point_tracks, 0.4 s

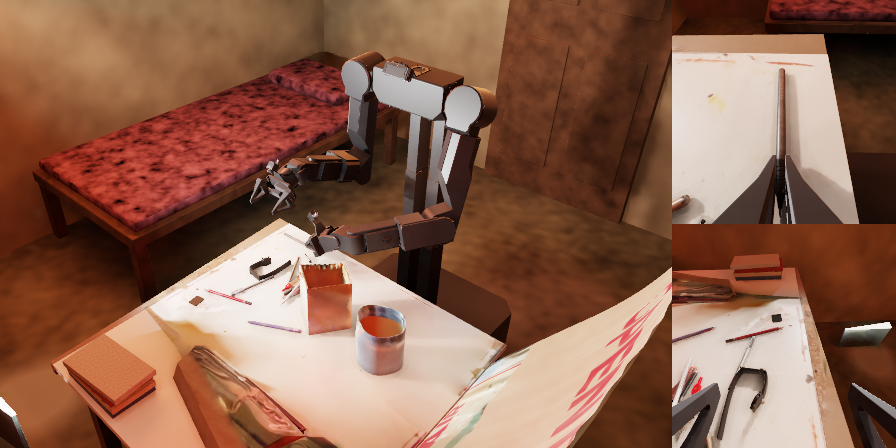R -225 -58 1992, -63 69 -36, -73 -36 58, 100. L -90 68 2103, -63 15 76, 65 -43 63, 7. Camera 1255, 0 -83 -56
0: (289.1, 179.6, 2.035)
1: (277.0, 212.0, 1.958)
2: (251.5, 198.8, 2.027)
10: (331.4, 239.5, 2.012)
11: (311.4, 242.7, 2.112)
12: (305.9, 246.3, 2.095)

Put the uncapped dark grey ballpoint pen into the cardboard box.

0: (289.0, 180.0, 2.033)
1: (276.6, 212.3, 1.957)
2: (251.9, 199.5, 2.024)
10: (332.1, 230.0, 1.986)
11: (311.0, 234.5, 2.083)
12: (306.9, 237.2, 2.071)
